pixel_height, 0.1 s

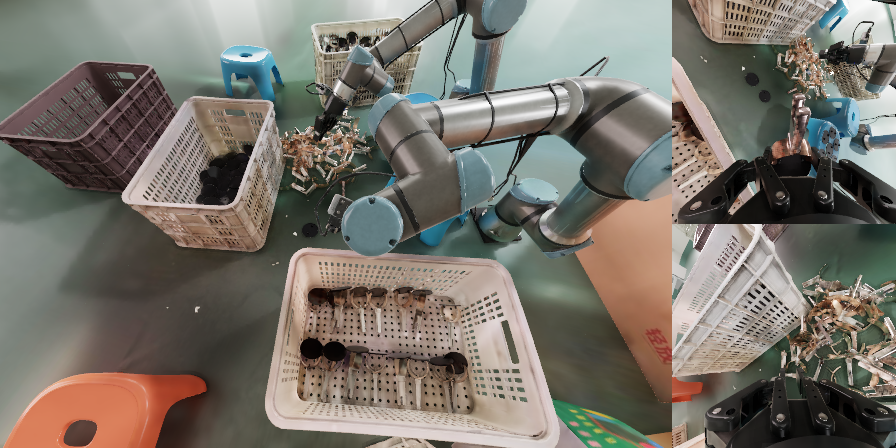R -70 631 786, -50 82 -27, 47 52 72, 21. L 101 507 325, 19 81 56, 42 -58 70, 64. Camera 837, 0 85 52, 100 0 0

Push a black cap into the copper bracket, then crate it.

R312139131548469518501 L414242389481445467484
